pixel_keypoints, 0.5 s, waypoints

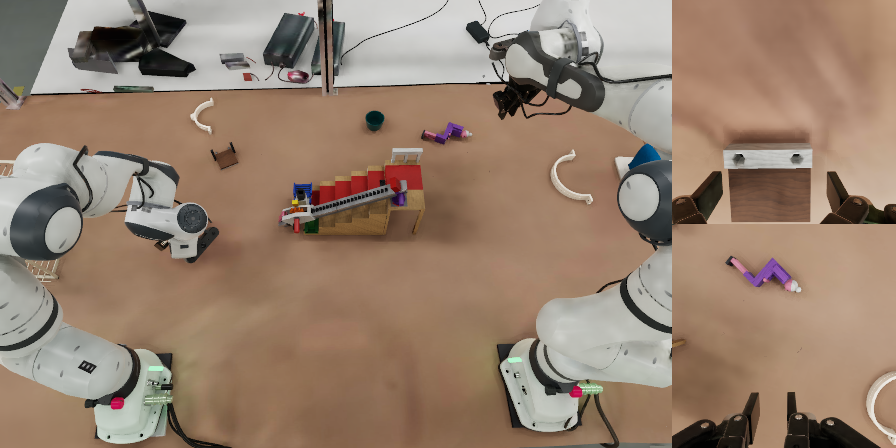R 461 -300 1170, 0 45 89, 93 -33 16, 27. L -491 18 1314, -46 10 88, -55 75 -37, 87. Camera 1206, -1 -44 -90

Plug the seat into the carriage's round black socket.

R687284500663337501676331499 L343500502325528501352485504
